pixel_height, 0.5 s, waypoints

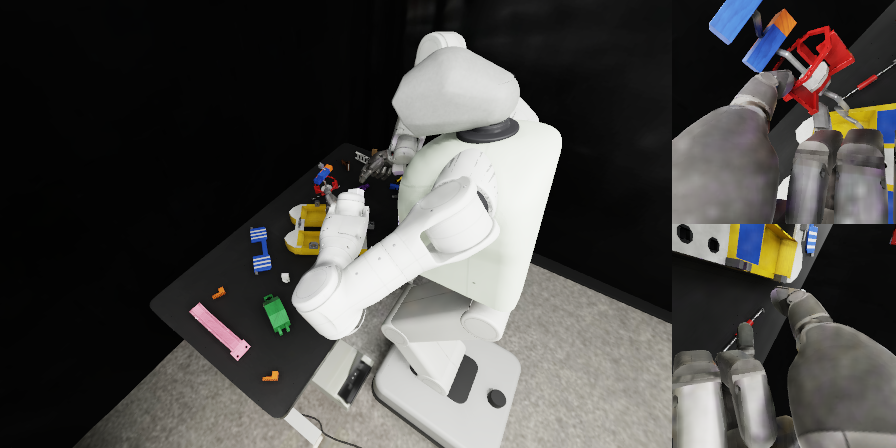R 109 791 960, -59 62 -51, 1 -63 -78, 32, tips -47 -76 198, -45 -118 199, -24 -79 96, -4 -83 91, 16 -88 80. L -25 701 780, -18 -5 98, 16 98 8, 30, tips -45 75 197, -45 115 197, -25 76 100, -5 79 94, 14 83 85. Camera 935, 0 74 67, 100 0 0

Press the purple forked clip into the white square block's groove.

R369179078555462495499r500500500l500500500 L329194234500500500486t500500500i500500500
